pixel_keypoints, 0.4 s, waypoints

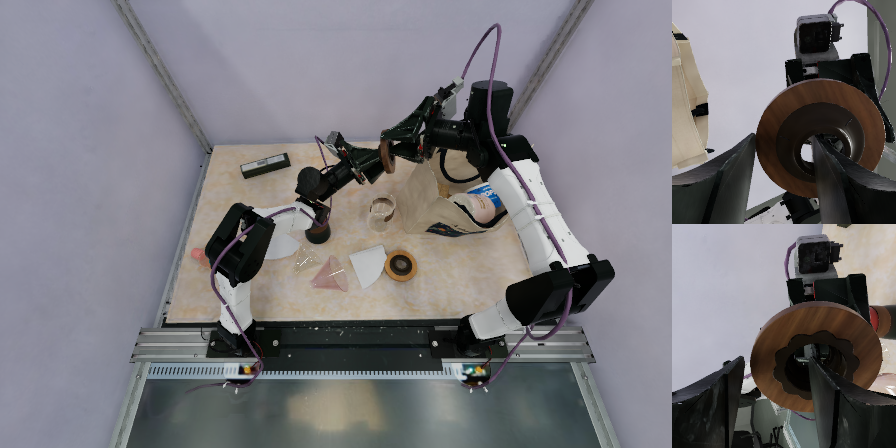R 122 -185 635, -83 -28 48, 37 36 85, 52. L 118 -164 697, 79 -58 -18, -40 -27 -87, 45. Camera 854, -3 -50 -87

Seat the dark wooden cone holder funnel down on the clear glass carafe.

R607388495549357491556389500 L509442491546394517549400461
